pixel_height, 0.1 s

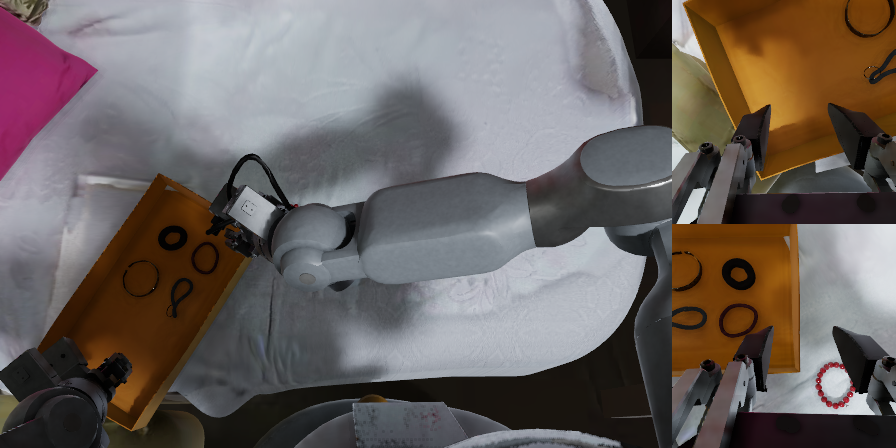R -153 968 321, -42 82 39, 55 -12 83, 49. L -338 988 88, -14 94 32, 77 -11 63, 49. Camera 1099, 0 95 31, 100 0 0

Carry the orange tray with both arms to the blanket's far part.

R238217130501498499501 L085396100500474498501
